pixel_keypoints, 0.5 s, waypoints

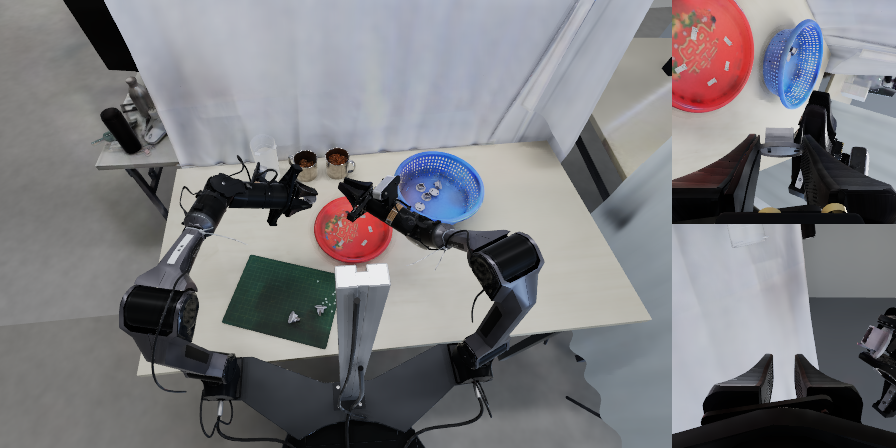R 25 -98 880, -80 -53 28, -58 57 -59, 18. L -66 -63 842, 76 0 65, 43 -74 -51, 33. Camera 972, 0 -53 -85

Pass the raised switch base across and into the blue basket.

R548487478509443467500458457 L433444521482439506480448489
